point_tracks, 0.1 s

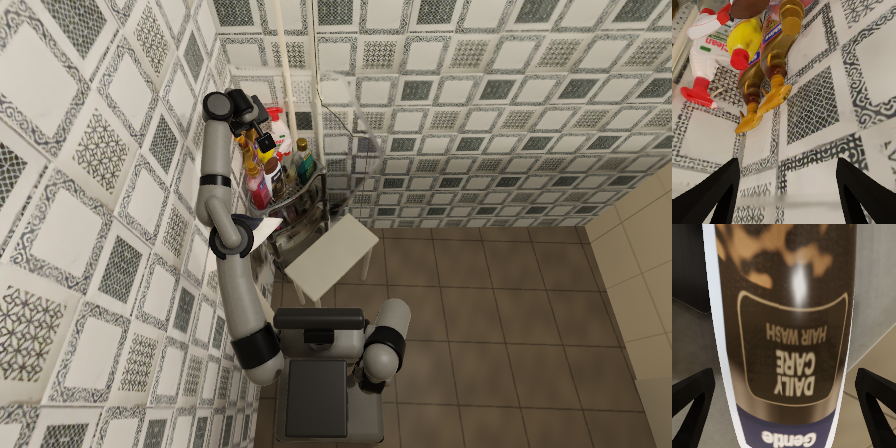R 133 645 1565, 1 48 88, 86 -45 24, 89. L -259 -280 987, -30 5 95, -78 56 -27, 59. Camera 1229, 0 -47 -88
0: (367.6, 364.1, 1.460)
1: (355.4, 374.3, 1.552)
2: (375.7, 360.9, 1.579)
10: (246.9, 109.8, 0.873)
11: (232.6, 131.9, 0.976)
12: (256.3, 118.4, 0.998)

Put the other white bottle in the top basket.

0: (367.2, 364.2, 1.463)
1: (355.0, 374.3, 1.555)
2: (375.4, 360.8, 1.581)
10: (246.9, 109.8, 0.873)
11: (232.4, 132.0, 0.976)
12: (256.5, 118.4, 0.998)
